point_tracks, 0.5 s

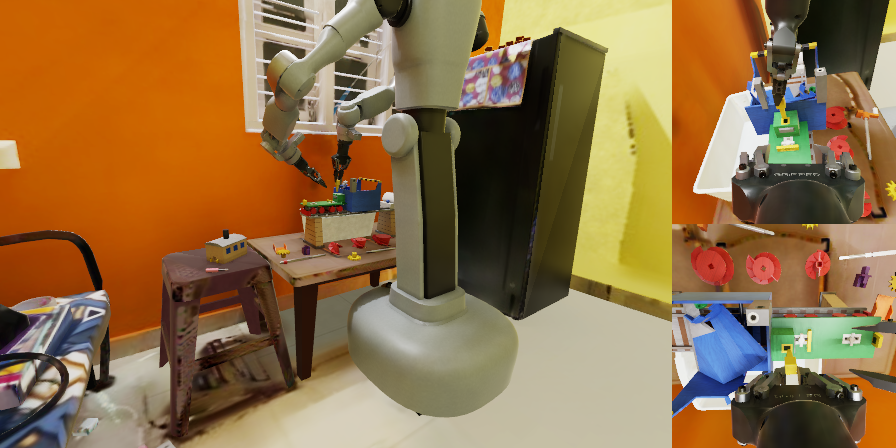R 7 -199 1436, -17 88 44, -85 9 -52, 16. L -62 -175 1375, 58 51 64, 52 37 -77, 59. Camera 450, 1 -97 -25
0: (342.2, 154.9, 1.384)
1: (340.7, 180.5, 1.446)
2: (334.1, 180.6, 1.427)
10: (304.3, 167.2, 1.298)
11: (326.5, 186.7, 1.344)
12: (317.6, 181.8, 1.405)

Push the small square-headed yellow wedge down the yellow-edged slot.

0: (342.4, 156.8, 1.387)
1: (339.5, 182.2, 1.445)
2: (335.8, 182.3, 1.435)
10: (304.4, 167.2, 1.298)
11: (326.6, 186.7, 1.344)
12: (317.6, 181.8, 1.405)
